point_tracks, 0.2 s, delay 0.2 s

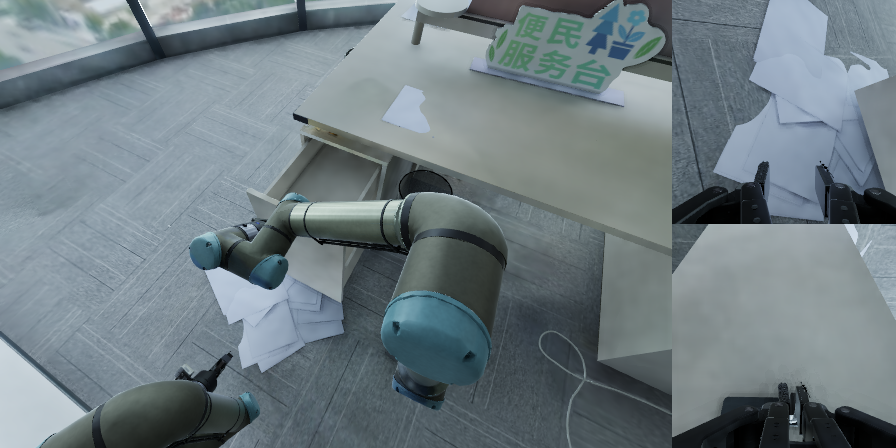R -161 7 886, 34 -17 92, -88 -40 25, 9. L -391 485 1030, 15 -9 98, 61 -77 -17, 40. Camera 1365, 0 -52 -85
0: (260.4, 234.1, 0.775)
1: (287.2, 228.0, 0.882)
2: (279.4, 224.3, 0.890)
10: (206.1, 382.1, 0.912)
11: (230.6, 354.9, 1.025)
12: (221.4, 366.6, 1.035)

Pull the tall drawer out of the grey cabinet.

0: (253.9, 242.7, 0.762)
1: (280.7, 235.0, 0.871)
2: (275.1, 232.3, 0.876)
10: (206.1, 382.0, 0.912)
11: (230.6, 354.8, 1.025)
12: (221.4, 366.5, 1.035)
